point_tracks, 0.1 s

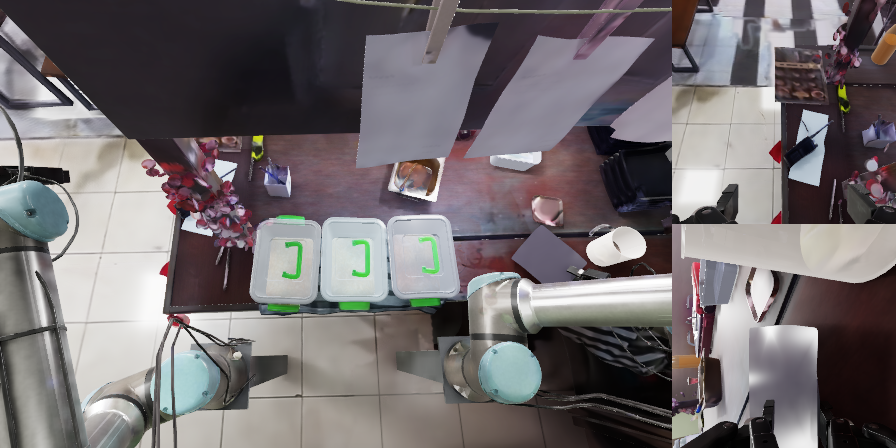R 722 154 1064, -59 -43 68, 33 64 69, 38. L -542 -86 644, 0 -12 99, 100 -3 0, 88. Camera 1094, 0 -35 -94
0: (616.2, 296.6, 0.982)
1: (572.8, 269.0, 1.044)
2: (570.3, 279.2, 1.084)
10: (-22.4, 176.7, 0.525)
11: (72.7, 176.8, 0.644)
12: (15.1, 178.5, 0.644)

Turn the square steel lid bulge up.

0: (614.8, 295.1, 0.983)
1: (571.9, 267.1, 1.042)
2: (568.9, 277.1, 1.083)
